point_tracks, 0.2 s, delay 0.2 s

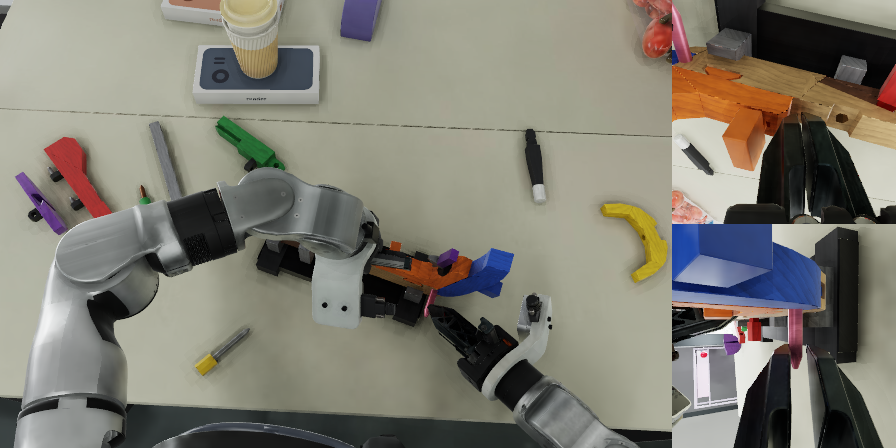R 115 102 643, -59 -53 61, 35 51 79, 7. L 39 39 653, 29 25 92, -94 -12 33, 0. Camera 683, 0 -41 -91
0: (520.2, 388.2, 0.571)
1: (434.5, 308.9, 0.633)
2: (439.4, 318.1, 0.654)
10: (340.3, 234.5, 0.542)
11: (361.6, 257.0, 0.656)
12: (378.2, 259.4, 0.650)

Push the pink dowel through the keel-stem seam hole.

0: (523.3, 378.2, 0.575)
1: (438.4, 301.6, 0.639)
2: (441.9, 308.6, 0.655)
10: (338.8, 236.0, 0.548)
11: (358.1, 258.0, 0.663)
12: (374.6, 260.3, 0.657)
